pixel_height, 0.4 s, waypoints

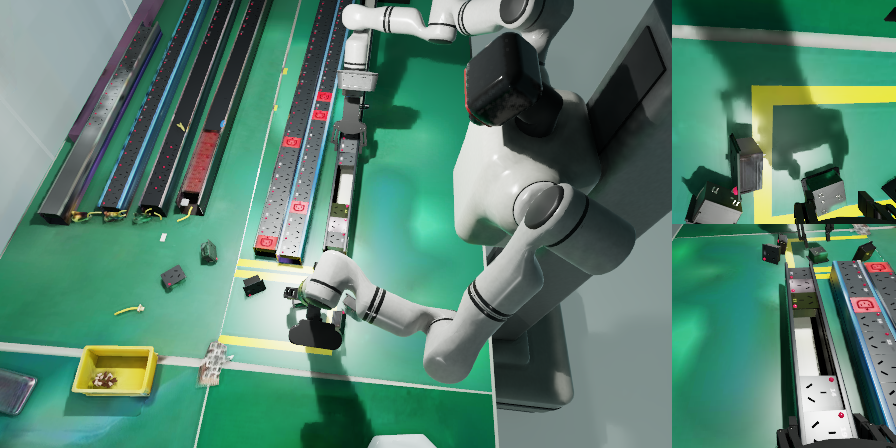R 32 944 809, -7 82 -57, -99 0 12, 61. L -81 965 376, -21 93 29, -97 -24 7, 49. Camera 1014, 0 86 51, 100 0 0

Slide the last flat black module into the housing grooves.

R348147070500500500460 L302300050541478474501
